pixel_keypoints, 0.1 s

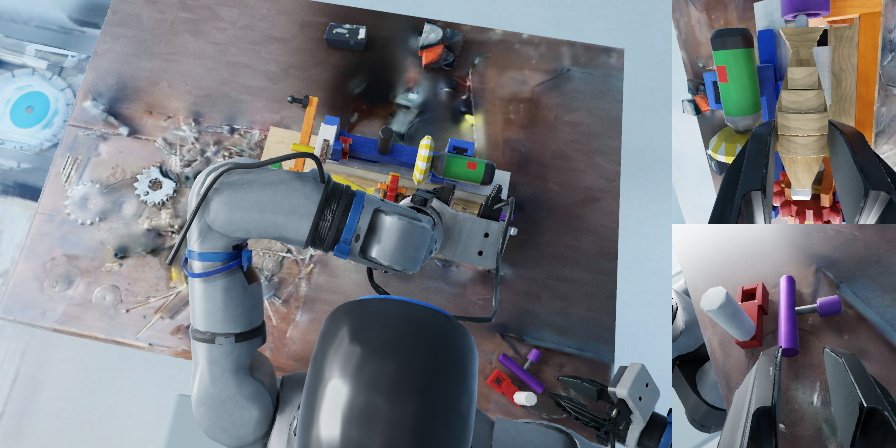R 292 214 808, -75 -30 59, 63 -62 47, 23. L 124 -17 742, 36 -18 91, -25 93 28, 27. Camera 859, 0 -31 -95

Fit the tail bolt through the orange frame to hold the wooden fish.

R819824500713777498730737502 L581507507597497505605458510
